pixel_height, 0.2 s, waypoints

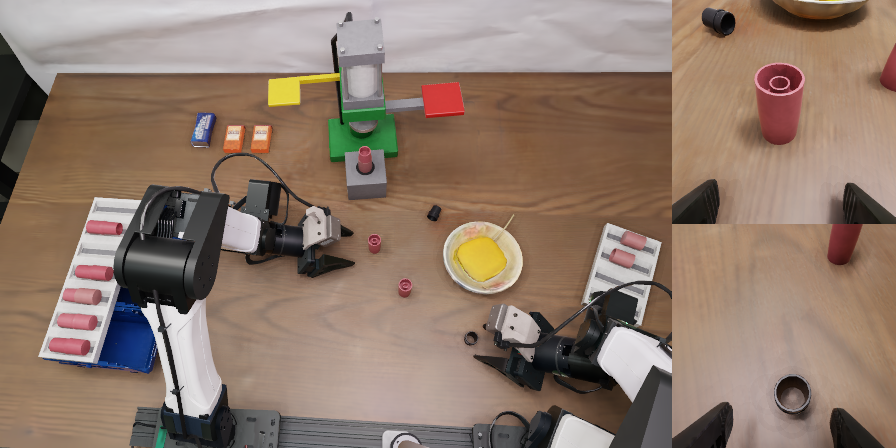R 185 814 154, -72 64 29, 39 2 92, 51. L -44 843 340, 91 42 2, 3 -3 -100, 58. Camera 856, -7 90 42, 100 8 0

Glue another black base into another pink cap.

R488341044501500499501 L347244023504500499499
